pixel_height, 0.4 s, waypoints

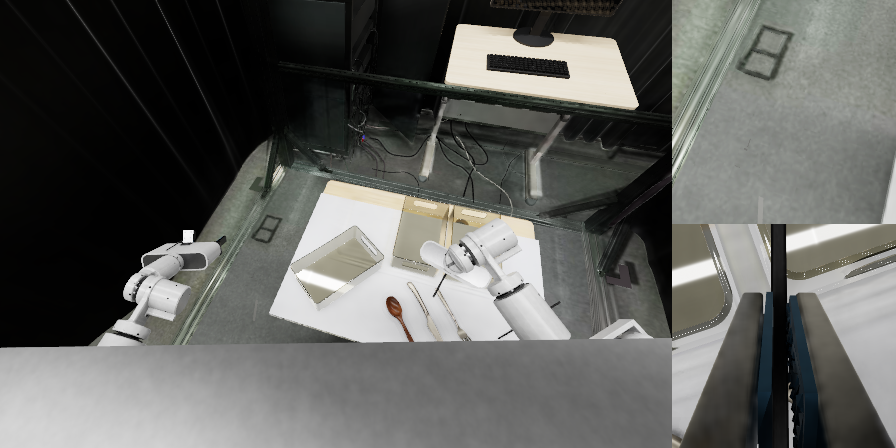R 307 778 366, 27 90 35, 81 -1 -59, 4. L -416 755 460, -1 67 75, 100 -1 2, 94. Base. Camera 887, -2 83 56, 100 3 0

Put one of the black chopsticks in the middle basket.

R433244107499447500496 L207240132500500500500 B500500500
